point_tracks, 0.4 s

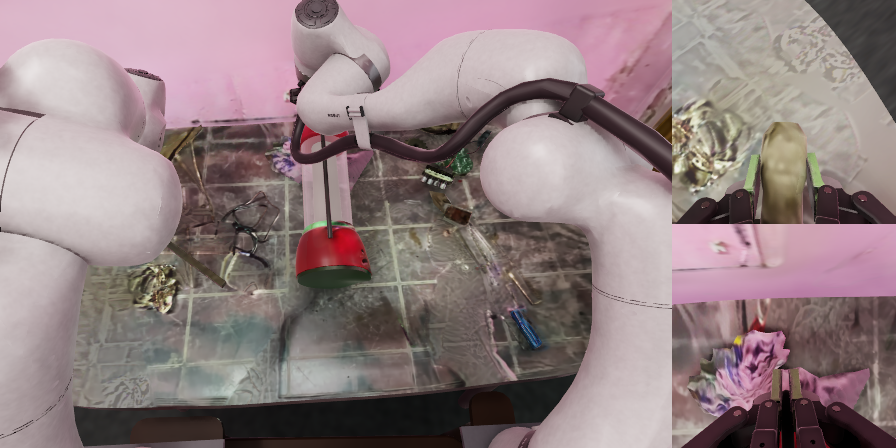R -37 -264 1000, -2 19 98, 100 -6 4, 10. L -447 24 895, -34 82 46, -83 -49 27, 41. Camera 855, 1 -51 -86
0: (319.4, 83.9, 0.883)
1: (313.7, 110.7, 1.000)
2: (326.7, 110.0, 1.001)
10: (127.3, 185.7, 0.841)
11: (110.5, 228.4, 0.904)
12: (131.0, 243.0, 0.887)

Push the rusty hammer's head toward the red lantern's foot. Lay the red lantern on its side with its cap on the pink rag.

0: (314.8, 95.0, 0.921)
1: (311.0, 119.2, 1.038)
2: (319.3, 118.8, 1.039)
10: (127.2, 185.7, 0.840)
11: (117.0, 233.1, 0.898)
12: (124.0, 238.1, 0.892)
